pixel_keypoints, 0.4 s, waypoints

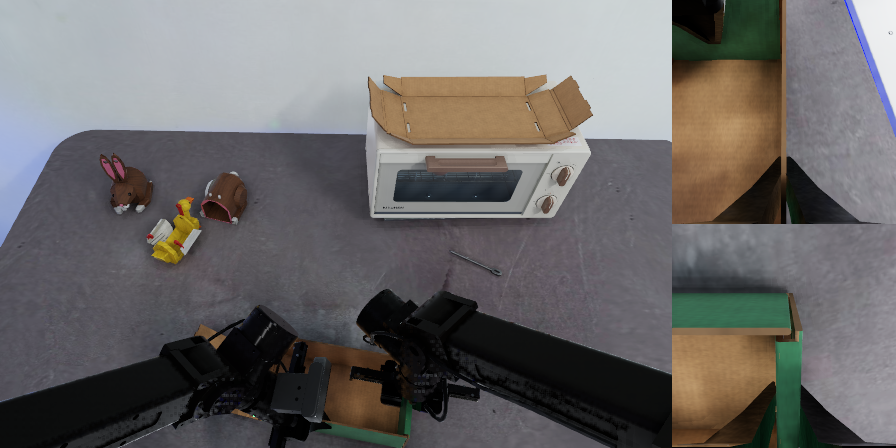R 104 261 686, -1 61 79, 98 15 -11, 10. L -17 278 651, 62 55 56, -18 80 -58, 2. Camera 739, 1 -62 -79

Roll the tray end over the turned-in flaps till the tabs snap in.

R582721502563764499577768501 L429750503487799512489779507
